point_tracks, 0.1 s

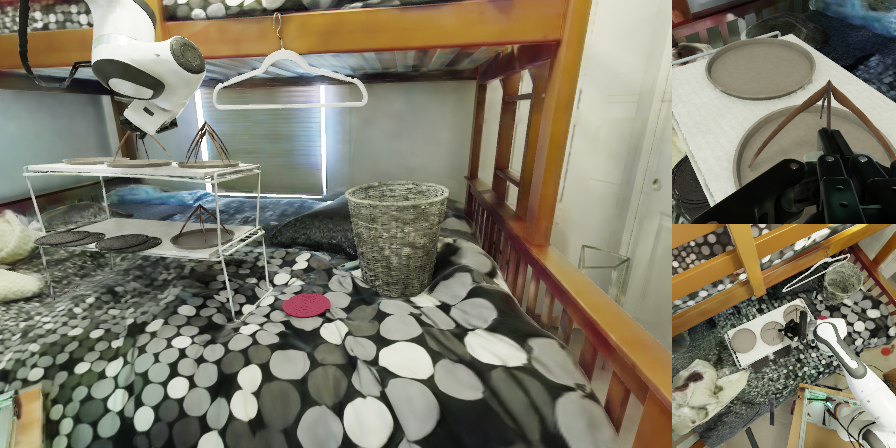R -490 -228 889, -66 22 72, 71 -14 69, 4. Camera 587, -2 -95 -31
0: (154.8, 112.0, 0.802)
1: (136.0, 133.2, 0.880)
2: (146.4, 133.5, 0.897)

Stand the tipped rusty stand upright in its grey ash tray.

0: (153.8, 115.7, 0.811)
1: (135.1, 134.3, 0.890)
2: (143.9, 134.9, 0.905)
